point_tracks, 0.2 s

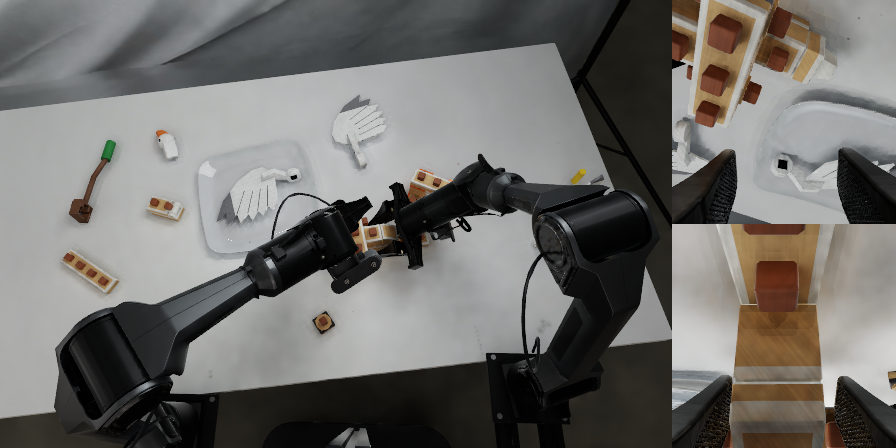R 79 29 844, -67 40 63, 15 90 -41, 55. L -20 8 754, -4 -4 100, -84 54 -1, 52. Camera 840, -6 -40 -92
0: (428.3, 213.2, 0.769)
1: (374.2, 221.9, 0.860)
2: (381.7, 257.9, 0.829)
10: (325.3, 233.1, 0.634)
11: (306.1, 240.0, 0.754)
12: (341.9, 217.0, 0.755)

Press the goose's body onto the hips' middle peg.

0: (425.3, 214.9, 0.775)
1: (372.1, 222.3, 0.867)
2: (379.3, 258.9, 0.836)
10: (325.4, 233.1, 0.634)
11: (306.2, 240.0, 0.754)
12: (341.9, 217.0, 0.755)
